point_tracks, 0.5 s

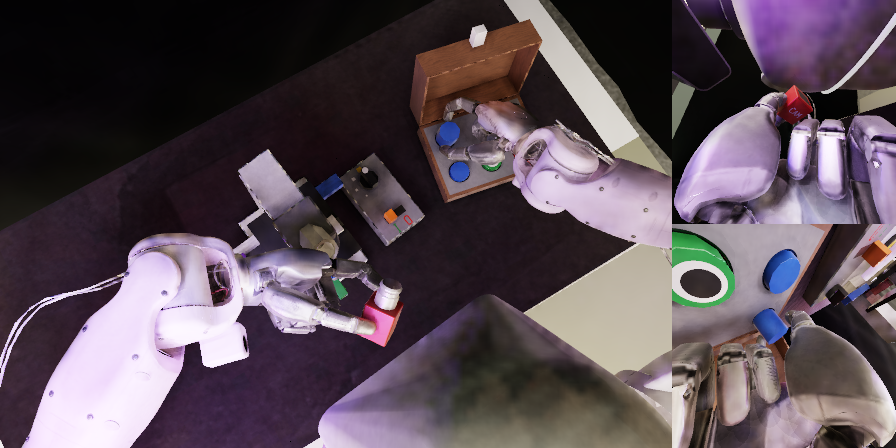R 204 -161 954, -60 10 79, -19 94 -27, 49, tips -61 -64 200, -56 -121 199, -28 -76 100, -9 -79 93, 10 -87 83. L 40 105 594, 82 56 -11, 35 -34 87, 34, tips -51 75 197, -50 119 198, -23 75 103, -3 77 97, 16 85 87. Camera 952, 0 -20 -98
0: (506.6, 116.8, 0.859)
1: (452.1, 117.2, 0.964)
2: (446.9, 152.0, 0.945)
3: (-0.061, -0.064, 0.200)
4: (-0.056, -0.121, 0.199)
5: (-0.028, -0.076, 0.100)
6: (-0.009, -0.079, 0.093)
7: (0.010, -0.087, 0.083)
10: (284.4, 256.8, 0.607)
11: (378.3, 306.1, 0.617)
12: (364.0, 330.1, 0.570)
13: (-0.051, 0.075, 0.197)
14: (-0.050, 0.119, 0.198)
15: (-0.023, 0.075, 0.103)
16: (-0.003, 0.077, 0.097)
17: (0.016, 0.085, 0.087)

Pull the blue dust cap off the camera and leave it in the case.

0: (519.8, 113.0, 0.841)
1: (462.8, 113.0, 0.946)
2: (457.5, 149.9, 0.926)
3: (-0.060, -0.065, 0.200)
4: (-0.055, -0.121, 0.199)
10: (284.4, 256.7, 0.607)
11: (376.6, 308.9, 0.611)
12: (366.1, 326.5, 0.576)
13: (-0.051, 0.074, 0.197)
